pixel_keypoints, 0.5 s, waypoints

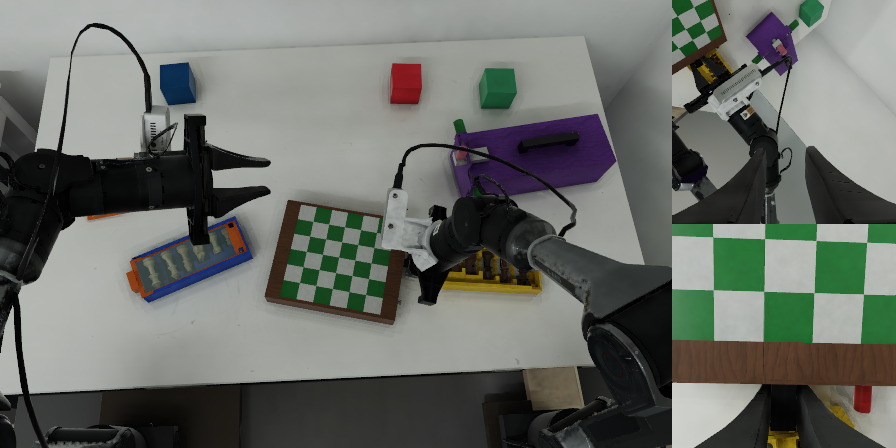R 120 66 861, -24 30 92, 19 -92 35, 14. L -92 -54 649, 89 -10 44, 6 -95 -32, 25. Camera 853, 0 -37 -93

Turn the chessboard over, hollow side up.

R622514413565546419573532417 L314440500421398499421461501
